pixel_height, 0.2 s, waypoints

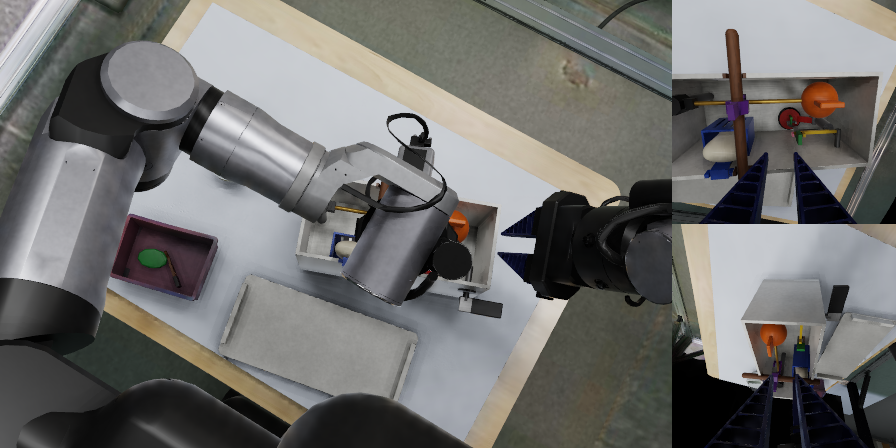R 215 888 152, -34 92 19, -19 13 -97, 24. L 97 940 165, 14 97 19, 98 -10 -18, 28. Camera 1125, 0 98 20, 100 0 0

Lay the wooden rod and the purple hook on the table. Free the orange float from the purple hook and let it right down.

R491237220504501493499 L393239190498501489501
